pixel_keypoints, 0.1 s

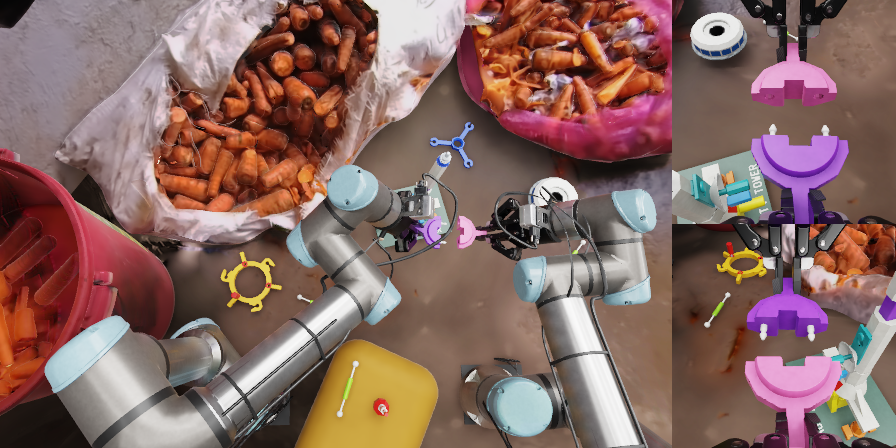R 321 22 1036, -62 14 77, 7 -97 24, 13. L 176 13 1032, 50 24 83, -7 97 -24, 13. Camera 1265, 0 -24 -97

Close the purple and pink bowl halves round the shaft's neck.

R687462515639492514638479511 L558487500580515502580502499
